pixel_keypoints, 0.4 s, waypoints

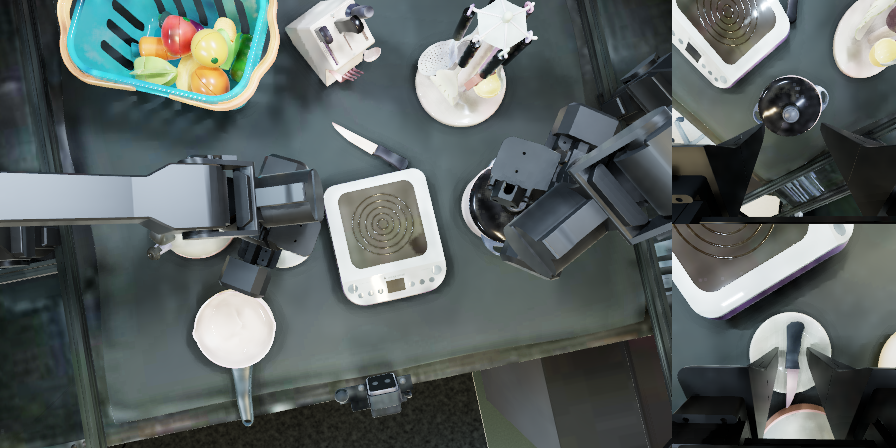R -79 16 679, 24 21 95, -33 94 -12, 31. L 243 -32 571, -1 4 100, 40 -92 4, 65. Camera 702, 0 -7 -100

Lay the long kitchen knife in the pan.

R405476426449479439435536438 L748444500709413500681510500
